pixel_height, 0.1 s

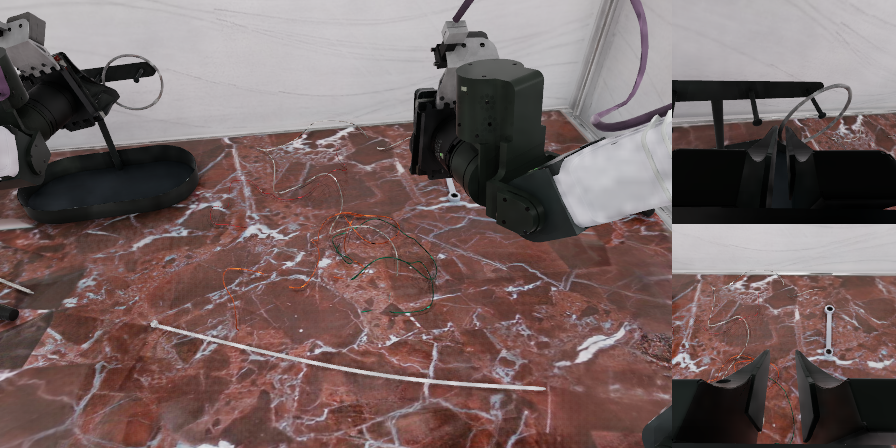R 105 345 552, -18 17 97, 98 4 17, 26. L -369 340 709, 20 -2 98, 94 -29 -19, 6. Camera 522, -2 66 75, 100 4 0

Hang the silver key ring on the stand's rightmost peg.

R426140176500500500501 L115102161496500500494
